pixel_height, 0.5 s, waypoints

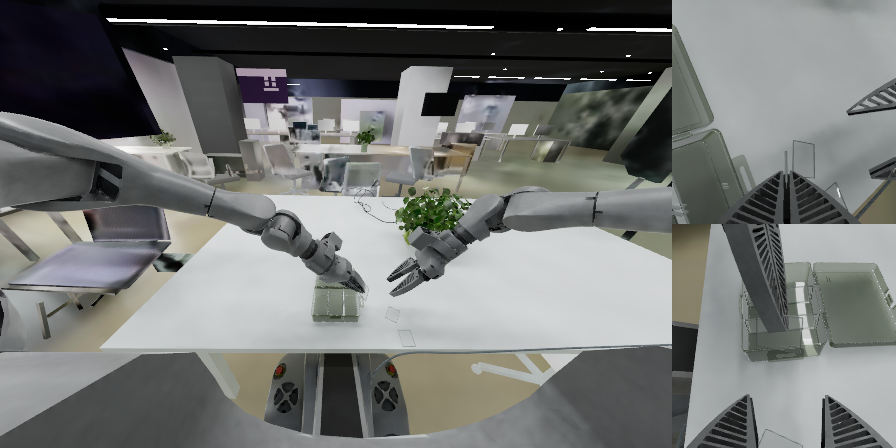R 193 472 427, -59 81 3, 10 4 99, 52. L 93 489 425, 65 75 12, 73 -58 -36, 1. Base. Camera 601, 1 50 87, 100 -2 0

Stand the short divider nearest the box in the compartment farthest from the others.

R394290113494513476499 L344288109521552521499 B500500500
